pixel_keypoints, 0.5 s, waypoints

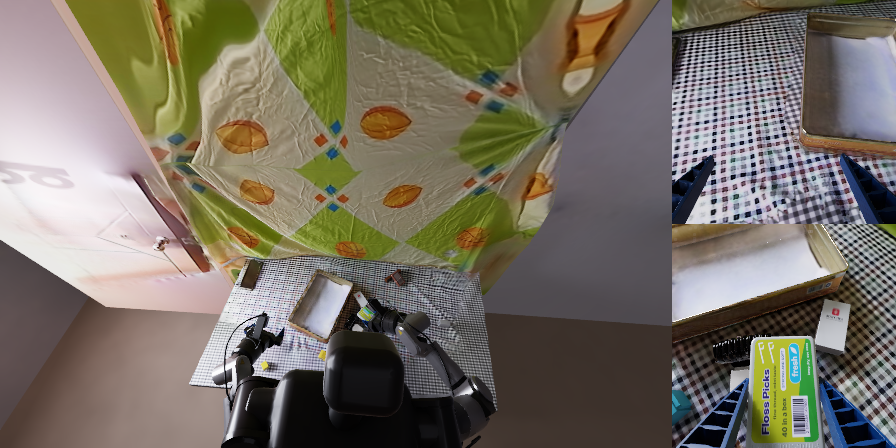R 146 411 1251, -48 14 87, 68 -56 47, 55. L -274 436 1205, 26 -23 94, 95 23 -21, 101. Camera 1338, 1 -63 -78

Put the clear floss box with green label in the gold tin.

R510619557492625551500611546
